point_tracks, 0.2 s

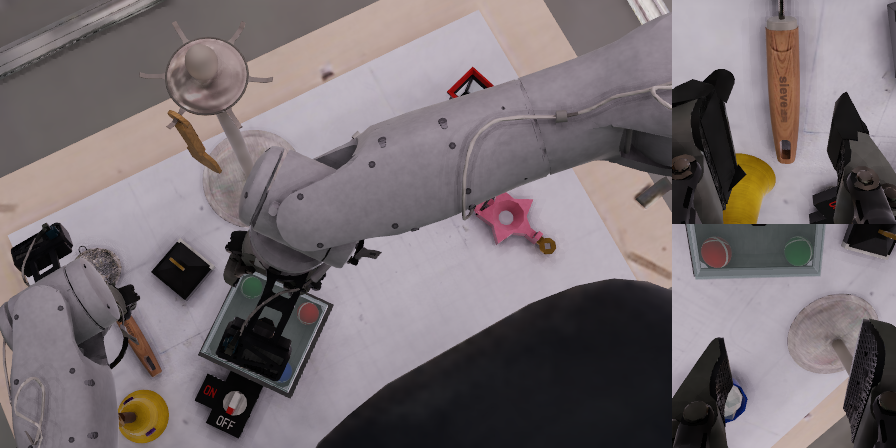R -77 60 905, -22 32 92, -92 -39 -8, 60. L -297 116 1058, -7 11 99, 84 -53 12, 43. Camera 1134, 0 -21 -98
0: (283.8, 245.9, 0.794)
1: (300.1, 290.7, 0.908)
2: (234.4, 263.0, 0.902)
10: (89.7, 312.4, 0.939)
11: (131.9, 299.3, 1.062)
12: (89.8, 325.2, 1.055)

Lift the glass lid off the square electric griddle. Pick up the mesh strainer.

0: (271.0, 269.2, 0.812)
1: (294.8, 308.3, 0.926)
2: (230.3, 281.8, 0.923)
10: (89.6, 312.5, 0.939)
11: (131.9, 299.4, 1.062)
12: (89.7, 325.4, 1.055)
